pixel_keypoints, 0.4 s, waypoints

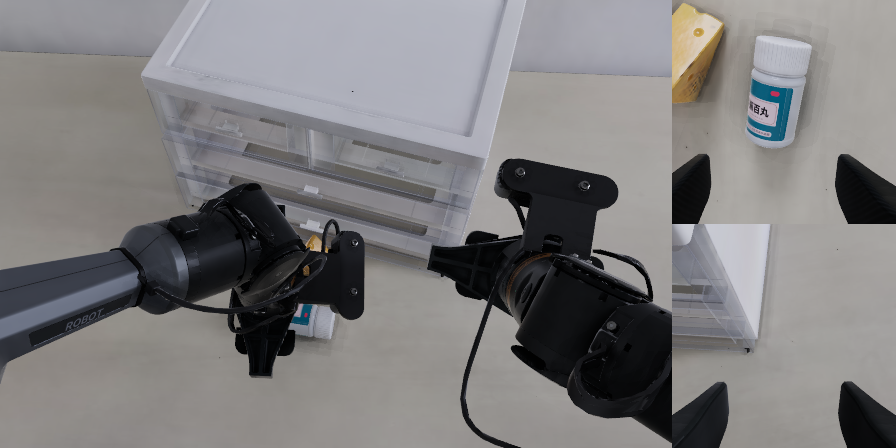R 162 37 586, 12 -8 99, 97 22 -10, 58. L -65 85 688, -3 33 94, -5 94 -33, 66. Camera 706, 0 -53 -85

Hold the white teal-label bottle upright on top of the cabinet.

R686581510634528509715560503 L463574524450673520465564519
